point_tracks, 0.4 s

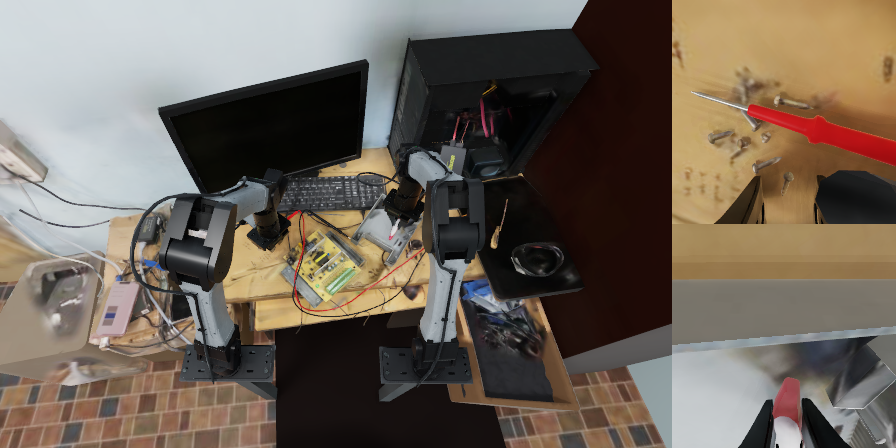R 174 -1 1008, -8 61 79, 86 45 -26, 14. L -172 58 986, -1 53 85, 62 -66 42, 27. Camera 893, 2 -51 -86
0: (407.6, 195.0, 0.913)
1: (392.2, 220.9, 1.012)
2: (402.9, 226.2, 1.003)
10: (267.1, 221.9, 0.884)
11: (279.4, 239.4, 0.996)
12: (267.6, 251.0, 0.976)

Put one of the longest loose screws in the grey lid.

0: (407.7, 195.1, 0.913)
1: (390.2, 220.1, 1.013)
2: (405.0, 227.4, 1.001)
10: (267.1, 221.9, 0.884)
11: (277.6, 241.1, 0.993)
12: (269.6, 249.0, 0.980)
